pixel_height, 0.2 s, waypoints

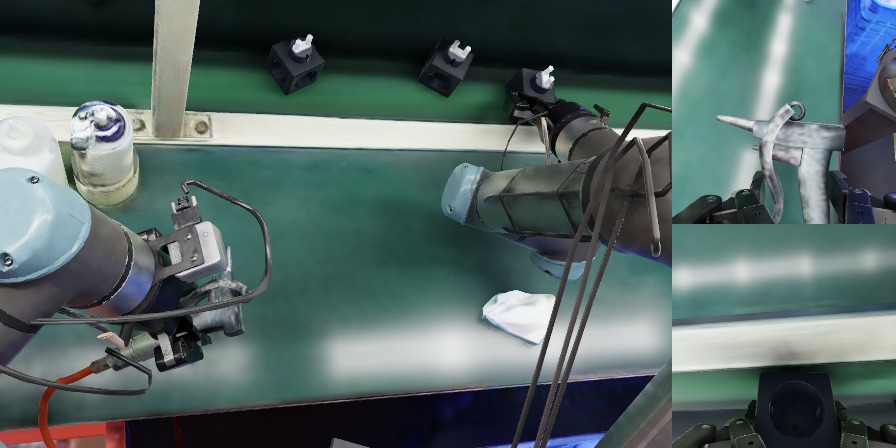R 553 832 552, 1 64 77, -100 0 1, 59. L 43 726 147, 44 90 0, 27 -13 -95, 55. Camera 862, 25 91 33, 96 -27 0

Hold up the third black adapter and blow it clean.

R532093040500500500460 L193316136500500500459
